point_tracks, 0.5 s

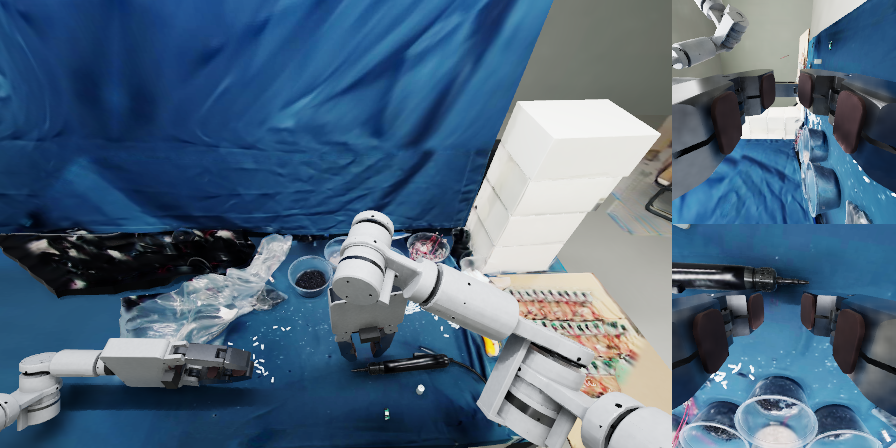R 71 325 812, 3 71 70, -99 10 -7, 50. L -192 310 701, 100 2 2, -3 71 70, 36. Base. Camera 864, 2 -72 -70
0: (365.6, 329.2, 0.728)
1: (377.4, 350.1, 0.815)
2: (350.1, 353.7, 0.810)
10: (193.1, 364.8, 0.699)
11: (250.4, 370.5, 0.721)
12: (246.2, 360.0, 0.682)
base: (0.000, 0.000, 0.000)

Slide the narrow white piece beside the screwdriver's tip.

0: (357.2, 326.1, 0.737)
1: (370.0, 346.9, 0.824)
2: (343.3, 350.9, 0.818)
10: (193.1, 364.8, 0.699)
11: (250.3, 370.4, 0.721)
12: (246.2, 360.1, 0.682)
